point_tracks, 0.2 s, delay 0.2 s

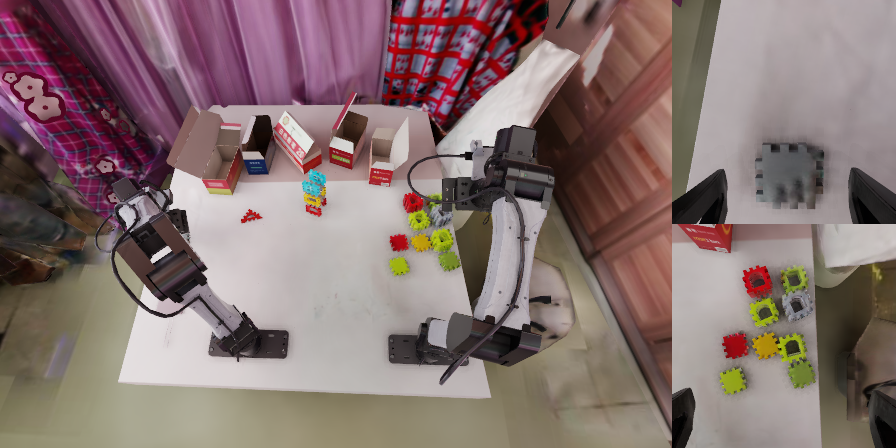R 288 -56 766, 1 3 100, 100 2 -1, 98. L -467 17 1000, -10 20 98, 96 -23 14, 69. Camera 944, 0 -47 -88
0: (490.9, 192.2, 0.646)
1: (440.2, 198.1, 0.766)
2: (494.0, 199.1, 0.765)
10: (156.6, 221.3, 0.883)
11: (189.4, 226.4, 1.006)
12: (157.5, 233.5, 0.994)

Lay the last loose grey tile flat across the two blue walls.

0: (490.9, 192.2, 0.646)
1: (440.1, 198.1, 0.766)
2: (494.0, 199.0, 0.765)
10: (158.1, 226.1, 0.887)
11: (191.9, 232.0, 1.008)
12: (160.2, 239.4, 0.998)
